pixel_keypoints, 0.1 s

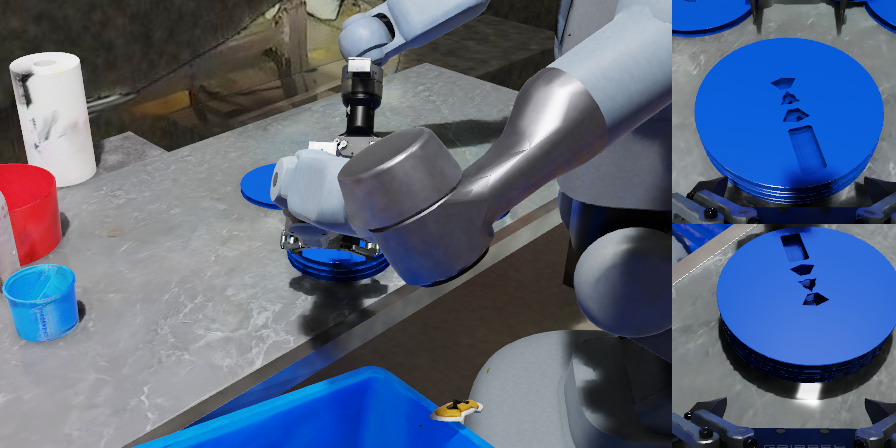R 35 -40 1497, -6 99 -15, -99 -5 11, 102. L -2 51 1318, 9 33 94, 99 7 -12, 103. Camera 742, 0 -87 -50

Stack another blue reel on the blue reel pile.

R530353515562451518492448518 L496494504544534504464527504
